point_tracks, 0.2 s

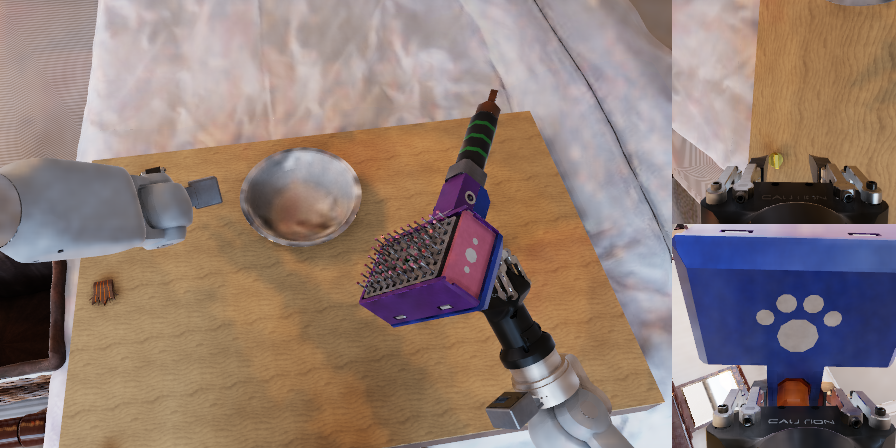R 148 -3 665, -49 -87 -1, 50 -28 -82, 42. L -328 -66 1004, -29 -16 94, 21 95 22, 41. Camera 977, 0 -53 -85
0: (502.1, 305.9, 0.666)
1: (438.7, 228.5, 0.691)
2: (473.0, 214.6, 0.640)
10: (159.6, 195.9, 0.890)
11: (165.7, 204.3, 1.011)
12: (156.5, 173.1, 0.997)

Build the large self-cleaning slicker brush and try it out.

0: (502.2, 305.9, 0.666)
1: (442.3, 227.0, 0.685)
2: (469.0, 216.2, 0.645)
10: (157.8, 195.9, 0.910)
11: (160.1, 202.1, 1.029)
12: (150.6, 172.1, 1.013)
